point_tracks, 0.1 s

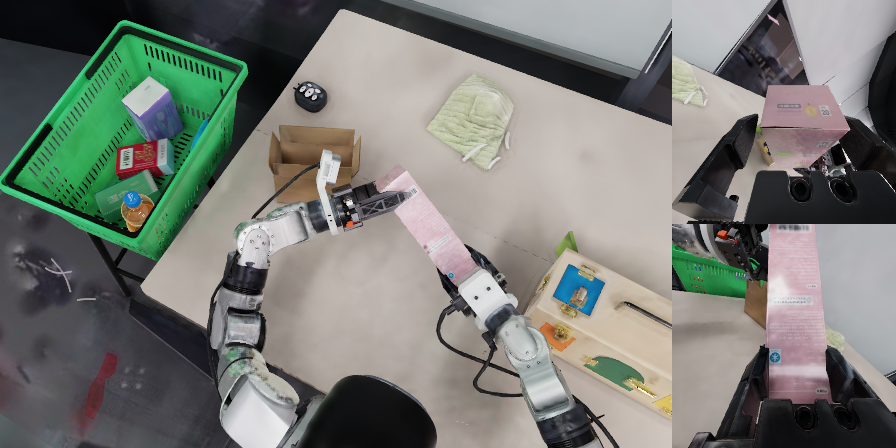R 178 57 954, -46 -68 56, 79 -61 -10, 42. L 88 -49 928, 96 -30 -1, 6 25 -97, 79. Camera 1060, 0 -45 -89
0: (503.4, 323.3, 0.886)
1: (438.0, 274.1, 0.957)
2: (471.3, 249.1, 0.951)
10: (317.9, 214.7, 0.930)
11: (401.7, 197.5, 0.881)
12: (391.2, 184.0, 0.976)

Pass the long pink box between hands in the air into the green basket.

0: (503.3, 323.3, 0.886)
1: (449.1, 265.6, 0.955)
2: (459.8, 257.6, 0.953)
10: (321.8, 214.7, 0.930)
11: (405.6, 197.6, 0.882)
12: (395.2, 184.5, 0.974)
